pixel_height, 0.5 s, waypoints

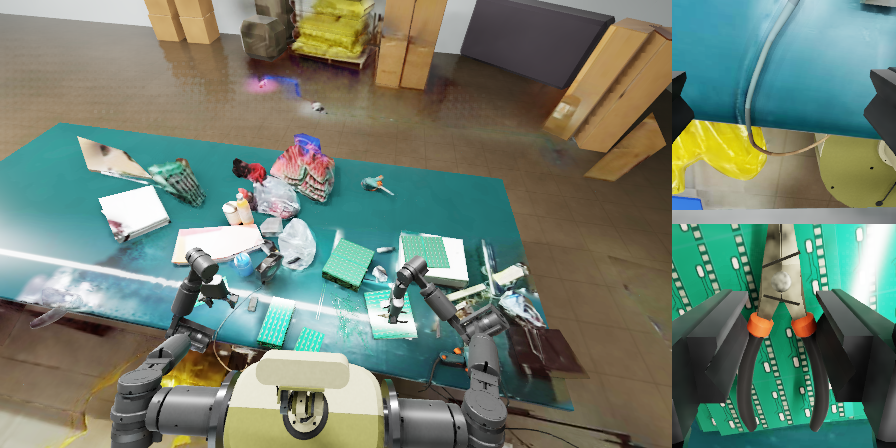R 268 1190 471, 3 100 -1, 7 1 100, 32. L -443 1113 475, 0 100 -8, 100 0 -3, 78. Camera 1236, 2 77 64, 100 -2 0

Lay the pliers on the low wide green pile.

R390317030500501500519 L223306123
